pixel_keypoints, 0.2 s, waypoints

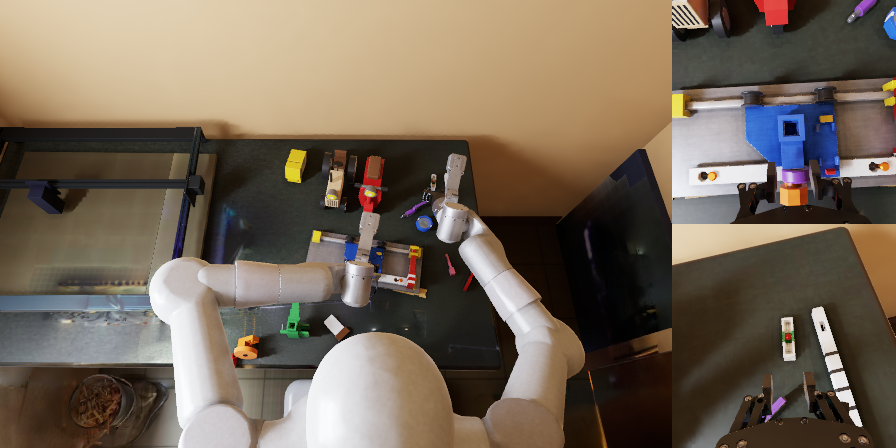R 291 -91 1292, 5 -35 93, 99 17 1, 29. L 69 107 1173, 9 -7 99, 98 15 -8, 31. Camera 1191, 0 -42 -91

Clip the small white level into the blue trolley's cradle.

R604470504591449505605453503 L524572500536562500514558500
